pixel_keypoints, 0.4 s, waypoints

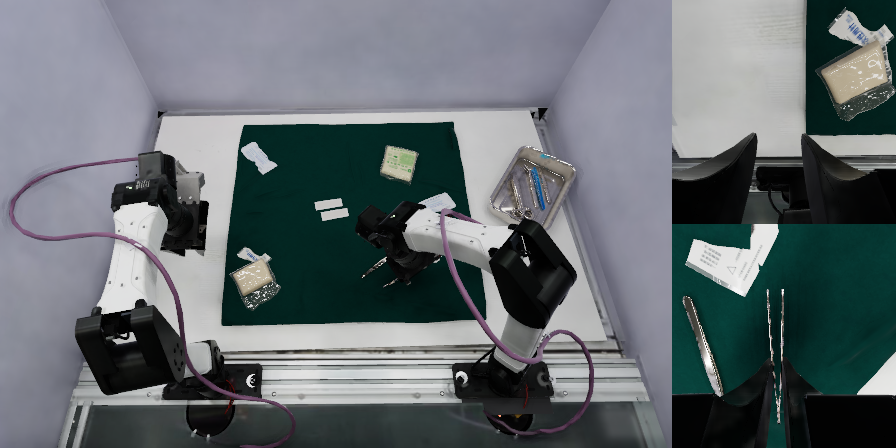R 164 112 991, 38 27 88, 50 75 -44, 8. L -303 51 904, 0 23 97, 100 -1 0, 38. Camera 963, 0 -49 -87

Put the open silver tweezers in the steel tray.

R631478491626492496634499503 L336519500373536500343536500
